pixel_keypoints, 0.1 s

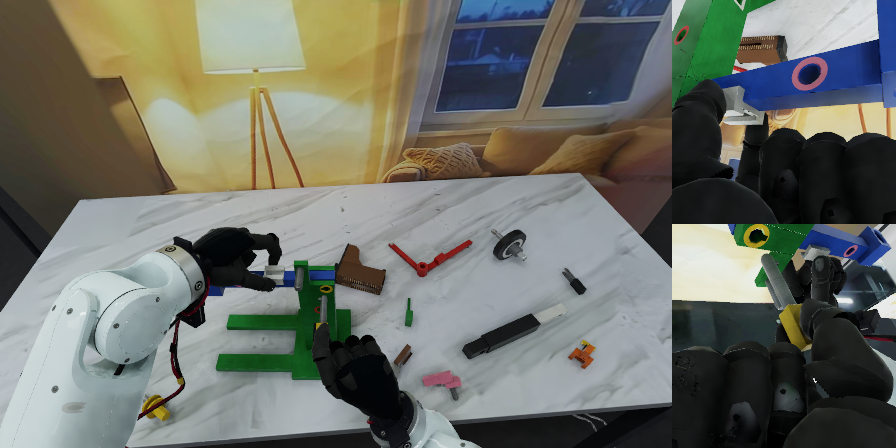R -22 162 524, -85 -38 36, -3 72 69, 13, tips 20 -134 198, 28 -140 193, -1 -111 118, 8 -116 107, 22 -114 97. L -107 82 594, 70 50 50, -2 -69 72, 26, tips -13 137 198, -3 162 190, -10 125 107, -2 127 93, 8 125 80. Camera 704, -2 -72 -70

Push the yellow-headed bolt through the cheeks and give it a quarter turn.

R561731501485660509485670492t500500500i500500500 L371522500436567484435582516t499500500i500501500
